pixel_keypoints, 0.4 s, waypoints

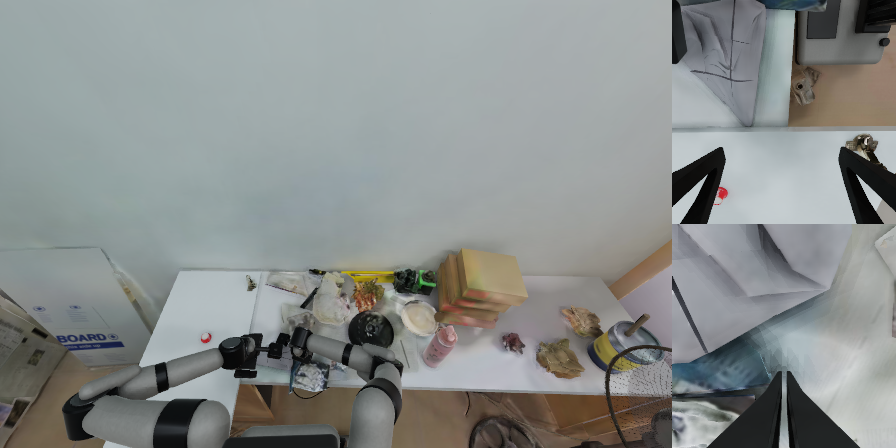R -119 511 1146, -5 61 79, 31 -74 59, 4. L -282 467 985, -2 71 70, 2 70 -71, 89. Camera 1204, 3 -69 -72

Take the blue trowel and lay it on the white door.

R469670470470687476471682470
